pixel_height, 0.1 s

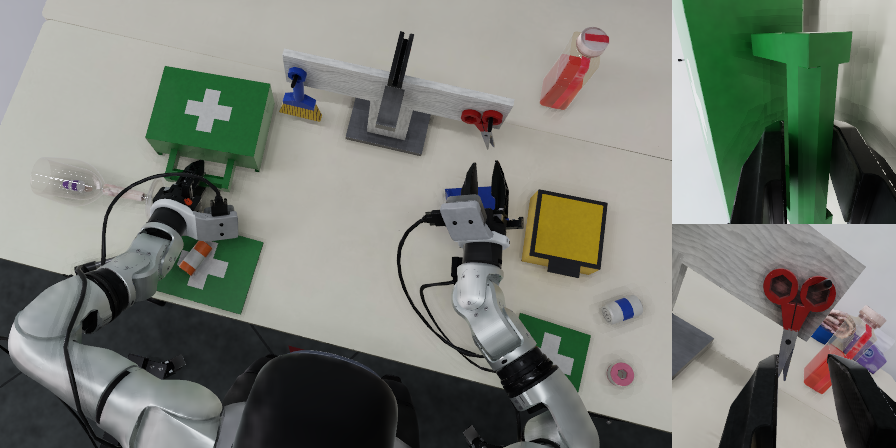R 197 808 287, 10 2 100, 86 -51 -7, 24. L -202 914 321, 26 48 84, -9 88 -47, 19. Camera 940, 0 97 26, 100 0 0

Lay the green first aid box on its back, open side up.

R509190145501492485542 L199164045500500500481
